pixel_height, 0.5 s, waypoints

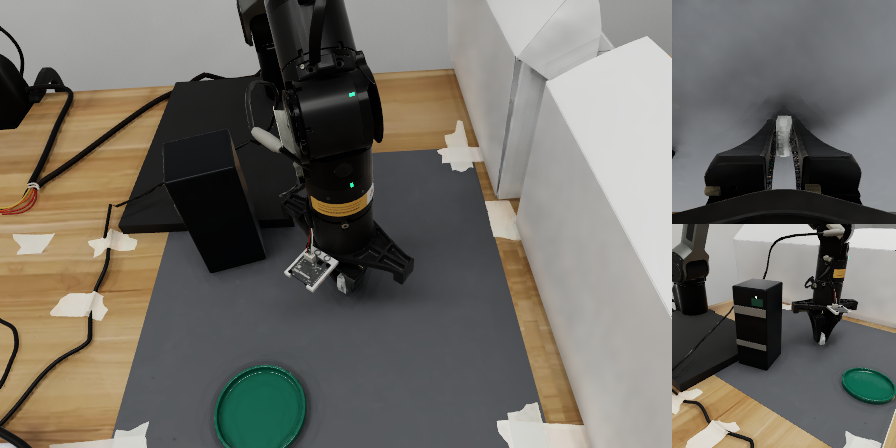R -25 431 287, -1 100 3, 79 2 -61, 12. Camera 450, -7 77 64, 100 9 0

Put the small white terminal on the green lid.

R316311065500500500489
